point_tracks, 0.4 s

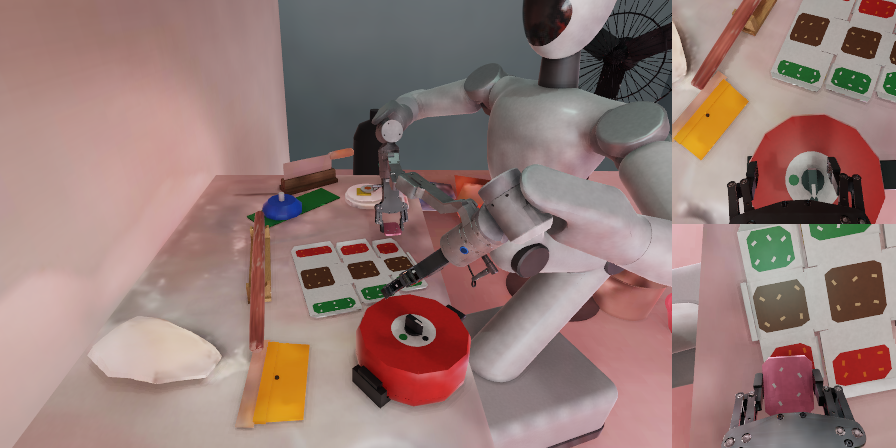R 157 4 1117, 6 98 17, -99 8 -10, 49. L 119 106 704, -45 49 74, 75 -23 61, 70. Camera 646, -1 -86 -51
0: (390.0, 183.0, 1.097)
1: (403.7, 224.5, 1.120)
2: (379.8, 226.5, 1.113)
10: (447.6, 254.3, 0.615)
11: (418.8, 275.9, 0.732)
12: (385.7, 292.3, 0.676)

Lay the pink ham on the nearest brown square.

0: (393.2, 194.4, 1.057)
1: (406.4, 236.8, 1.083)
2: (385.8, 239.6, 1.073)
10: (431.7, 246.7, 0.619)
11: (416.4, 273.9, 0.734)
12: (377.6, 287.0, 0.689)
